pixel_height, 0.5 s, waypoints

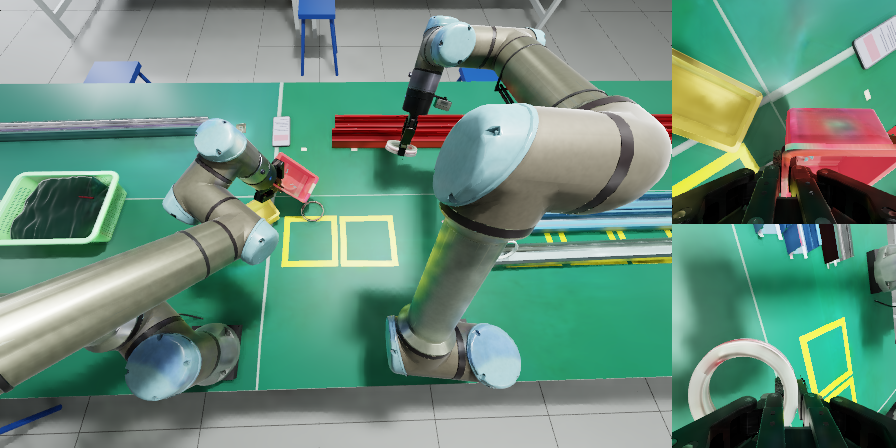R 216 607 499, -15 84 -53, -23 -55 -80, 15. L -164 625 371, 12 95 27, 46 -30 84, 8. Camera 771, 1 93 38, 100 -1 0

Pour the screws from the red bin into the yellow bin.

R402151164500500500485 L221191180511535558492
